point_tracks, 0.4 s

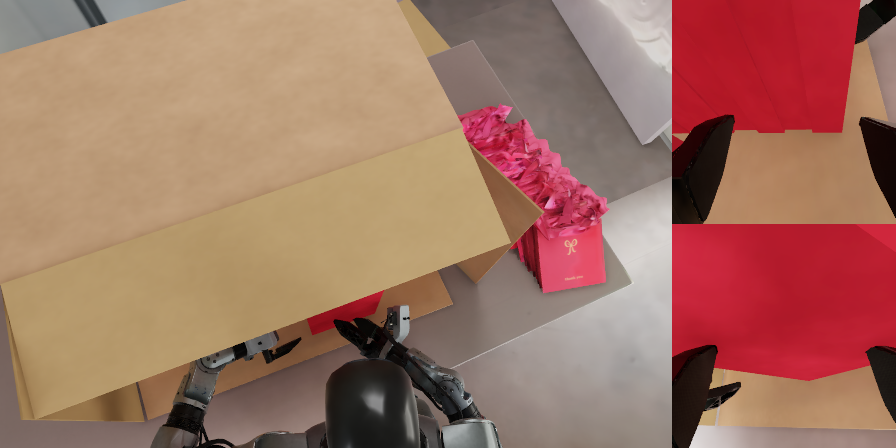R 24 195 1044, -77 -46 45, 44 12 89, 82. L -92 193 1035, 79 -27 55, 39 92 -11, 72. Camera 1117, -1 -35 -94
0: (398.2, 357.6, 0.990)
1: (336.9, 323.9, 0.999)
2: (358.7, 321.8, 1.089)
10: (233.7, 346.9, 0.968)
11: (297.7, 344.6, 1.030)
12: (280.0, 300.7, 1.040)

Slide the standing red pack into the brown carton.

0: (397.1, 347.8, 0.998)
1: (337.3, 312.4, 1.009)
2: (359.5, 312.4, 1.098)
10: (225.4, 355.0, 0.952)
11: (291.0, 345.5, 1.010)
12: (271.5, 305.2, 1.017)
